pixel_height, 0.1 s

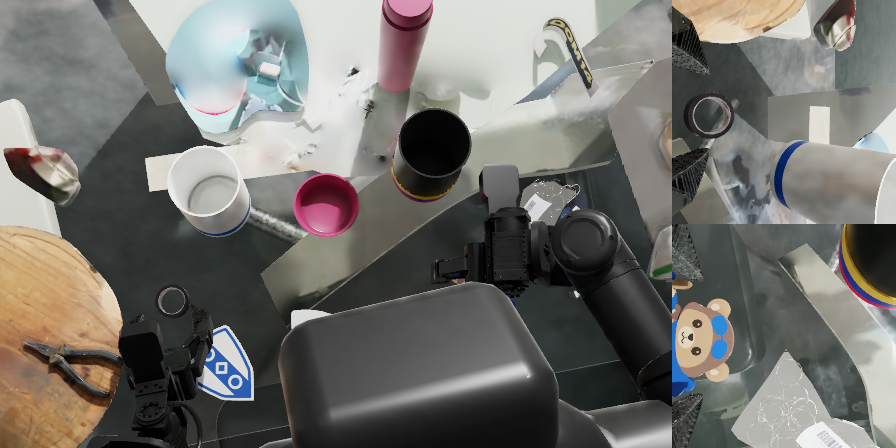R 214 1260 175, -1 100 0, 100 1 0, 95. L -248 1234 124, -14 71 70, 98 0 19, 68. Camera 1275, 0 98 20, 100 0 0

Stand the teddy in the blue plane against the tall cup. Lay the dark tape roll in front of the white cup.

R478279011500500500500 L170310036500500500499
